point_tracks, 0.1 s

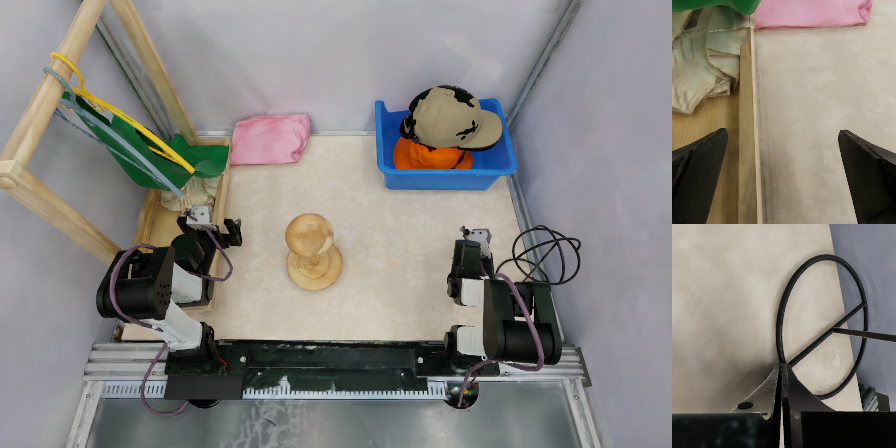R 431 153 1015, 71 -10 70, 70 -7 -71, 0. L -324 -9 1043, 9 -79 60, 100 4 -9, 90. Camera 983, -2 -50 -87
0: (473.9, 289.7, 0.931)
1: (489.8, 279.7, 1.022)
2: (497.1, 279.9, 1.008)
10: (208.4, 256.8, 0.971)
11: (239.9, 221.5, 1.038)
12: (202.1, 219.9, 1.048)

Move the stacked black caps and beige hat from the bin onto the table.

0: (473.8, 291.8, 0.934)
1: (488.0, 281.6, 1.028)
2: (495.3, 281.7, 1.014)
10: (208.4, 256.8, 0.971)
11: (239.9, 221.4, 1.038)
12: (202.1, 219.9, 1.048)
